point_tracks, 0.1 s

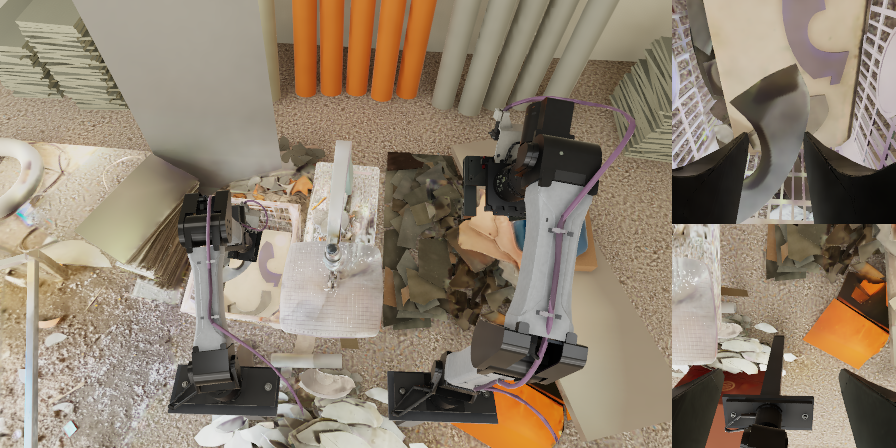R 281 -22 736, -2 8 100, 100 4 2, 87. L -288 102 1283, -3 10 99, 99 16 1, 41. Camera 1436, 1 -50 -86
0: (519.4, 204.0, 0.617)
1: (459.4, 211.2, 0.735)
2: (517.0, 213.4, 0.737)
10: (238.4, 254.8, 1.164)
11: (255.9, 257.3, 1.284)
12: (237.2, 254.3, 1.283)

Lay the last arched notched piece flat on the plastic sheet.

0: (519.3, 203.9, 0.617)
1: (459.4, 211.1, 0.735)
2: (516.9, 213.3, 0.737)
10: (239.2, 251.6, 1.192)
11: (247.5, 251.1, 1.312)
12: (241.3, 250.8, 1.310)
